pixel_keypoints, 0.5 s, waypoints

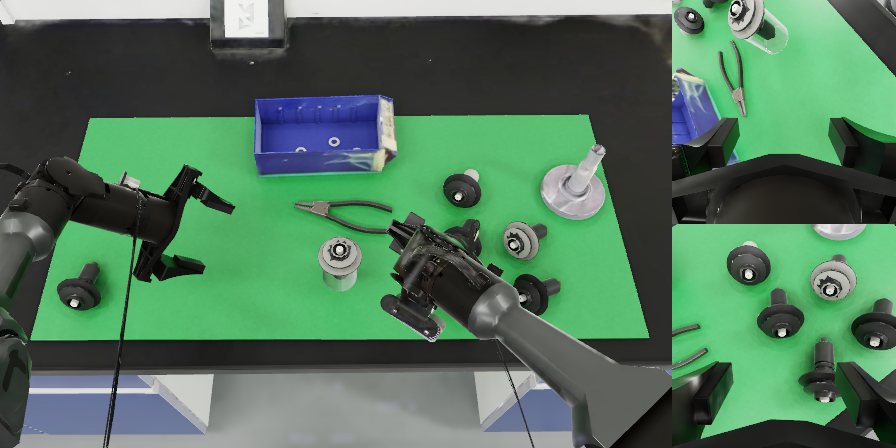R 158 45 804, 29 3 96, 81 52 -26, 81. L -179 17 821, 64 25 73, -45 89 10, 81. Camera 849, -1 -50 -87

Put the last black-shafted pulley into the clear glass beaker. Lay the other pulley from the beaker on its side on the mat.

R538552463507512463583543480 L207510471244568506304517495
